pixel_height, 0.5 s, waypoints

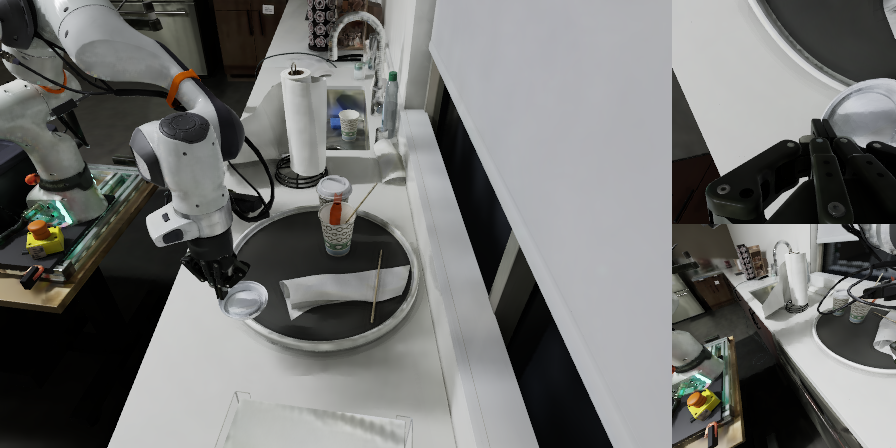R -217 625 544, -2 100 -2, 96 1 -27, 3. Camera 755, 0 64 77, 100 0 0

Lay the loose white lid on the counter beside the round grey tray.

R212334099502536498497
